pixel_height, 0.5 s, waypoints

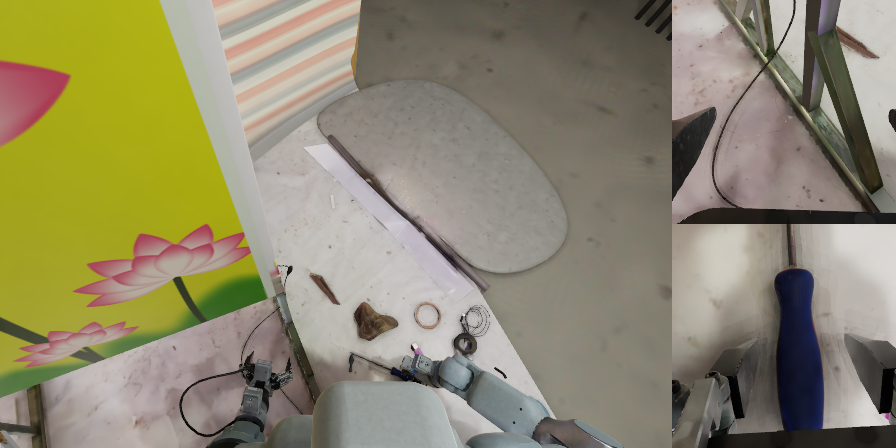R 254 1528 241, -31 94 14, 40 0 92, 56. L -158 1325 264, 10 60 80, 99 2 -15, 101. Camera 1549, 2 89 46, 100 -2 0

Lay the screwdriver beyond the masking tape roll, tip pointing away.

R405375019500499500444
